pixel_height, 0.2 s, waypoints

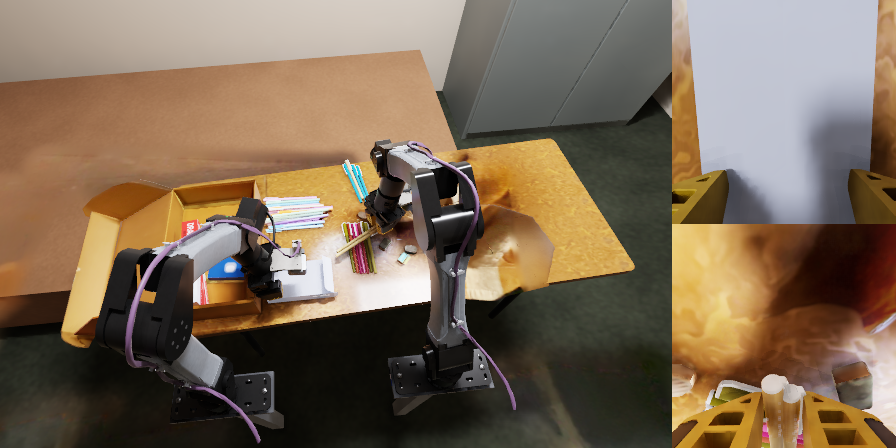R 93 824 511, -14 98 -12, 58 -2 -81, 16. L -156 812 359, 31 95 1, 9 -1 -100, 60. Camera 854, -2 85 53, 100 2 0

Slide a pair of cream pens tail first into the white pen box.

R379224040501500500495 L278280038501499501501
